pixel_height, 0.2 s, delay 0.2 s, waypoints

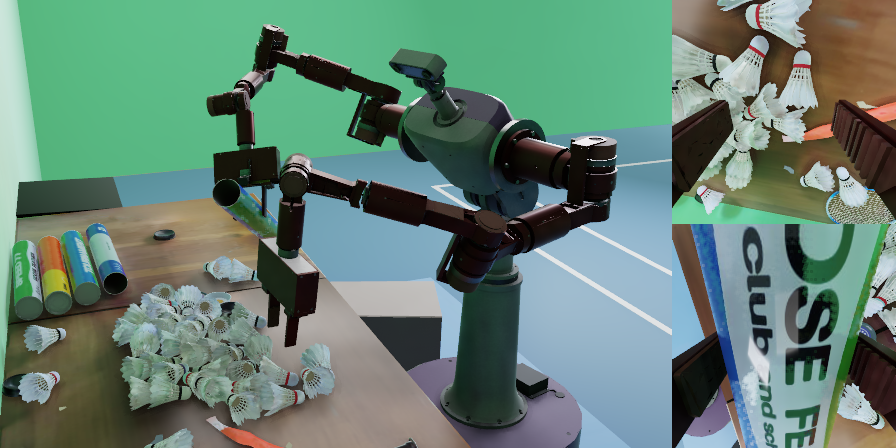R -213 625 1790, 7 83 -55, -99 14 9, 65. L -102 686 1295, -10 99 5, 49 9 -87, 65. Base. Camera 845, 0 34 94, 100 0 0

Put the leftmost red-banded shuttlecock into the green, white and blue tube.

R248213220501500501493 L285363096496503490501 B500500500
